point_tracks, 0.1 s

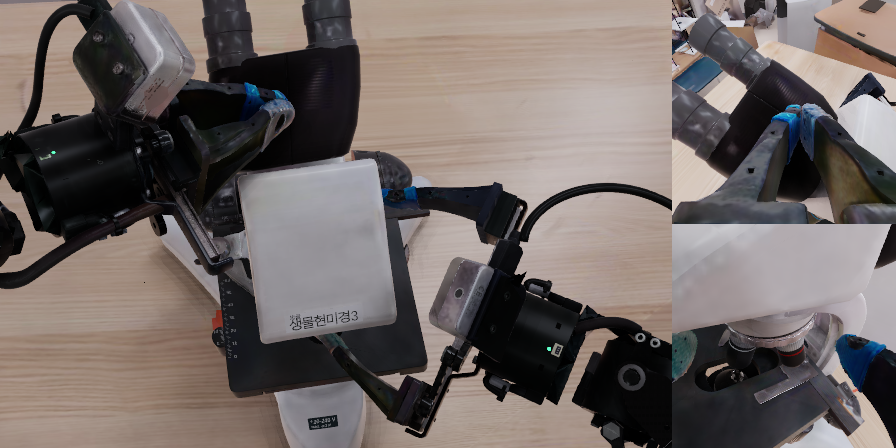R 14 28 609, -88 -37 29, 41 -90 12, 93. L -34 -68 533, 83 -34 45, 52 77 -38, 0. Camera 802, 0 -44 -90
0: (523.6, 337.2, 0.574)
1: (321.8, 342.0, 0.602)
2: (390.2, 190.8, 0.615)
10: (86.6, 174.4, 0.480)
11: (287.1, 122.0, 0.530)
12: (270.3, 97.9, 0.537)

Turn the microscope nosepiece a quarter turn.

0: (504.9, 327.3, 0.577)
1: (306.7, 330.5, 0.605)
2: (369.9, 188.1, 0.618)
10: (90.1, 182.0, 0.489)
11: (286.1, 130.4, 0.540)
12: (269.5, 106.7, 0.547)
